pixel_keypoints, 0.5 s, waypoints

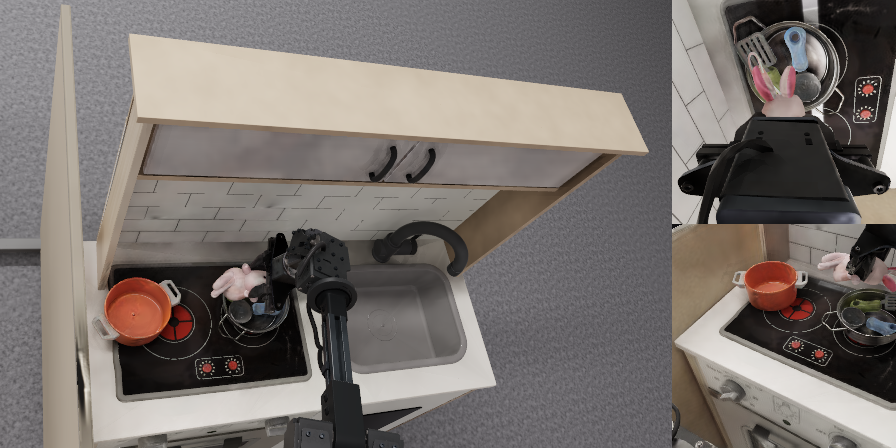R -103 75 894, -57 29 77, -1 94 -35, 27. Camera 889, 39 -46 -79

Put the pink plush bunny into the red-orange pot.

R352560422347581446348604458
